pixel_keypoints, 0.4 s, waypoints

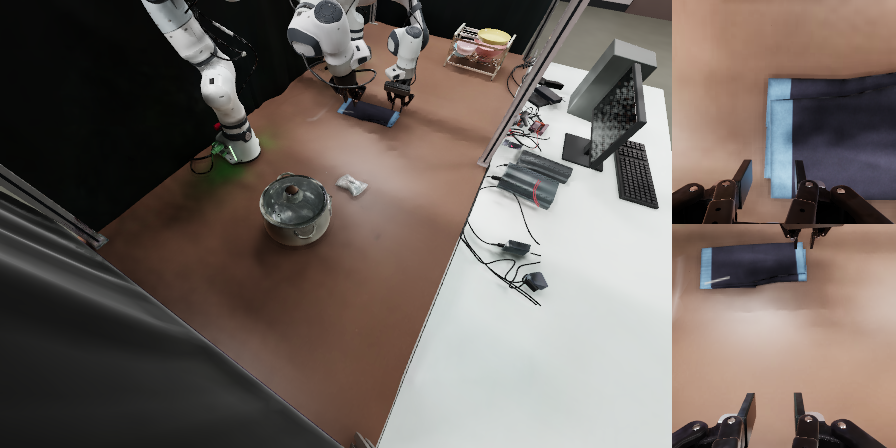R 55 -460 994, 21 20 96, 87 42 -28, 35. L 314 -594 1374, -1 53 85, -89 -40 24, 40. Camera 881, 0 -55 -83

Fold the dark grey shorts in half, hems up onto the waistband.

R509282500509314499520319502 L563309520553340516562343519
